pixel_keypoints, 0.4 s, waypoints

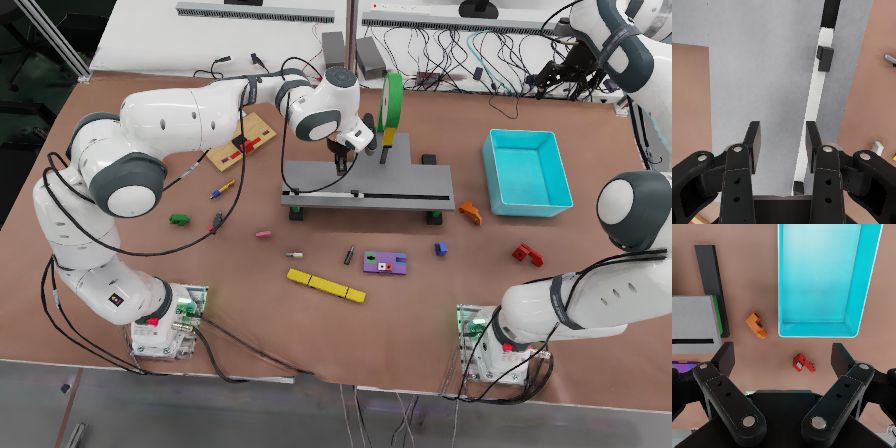R 589 -335 904, -1 48 88, 100 4 -1, 88. L 11 -176 1042, 0 41 91, 8 91 -41, 37. Camera 1113, 1 -41 -91

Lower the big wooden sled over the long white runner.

L447336535454385534450367528
